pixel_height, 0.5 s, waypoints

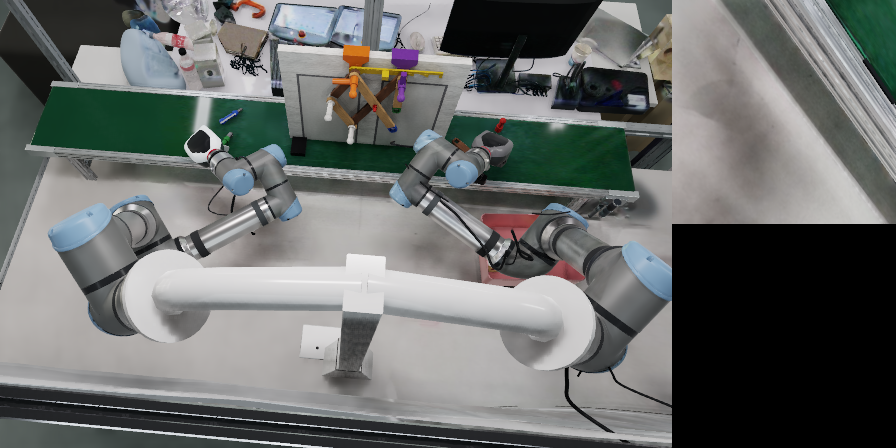R 485 1401 847, -25 93 29, 76 0 65, 25, tips -35 109 199, -34 149 200, -24 122 123, -46 121 109, -64 115 91. L -386 1408 908, 38 69 61, -85 0 53, 17, tips 40 112 193, 37 145 195, 26 121 119, 47 120 105, 66 113 87. Camera 1623, 0 92 40, 100 0 0

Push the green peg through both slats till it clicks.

R477160222500499500475m500500500l500500500 L222145212500500501483t500502499i500498499
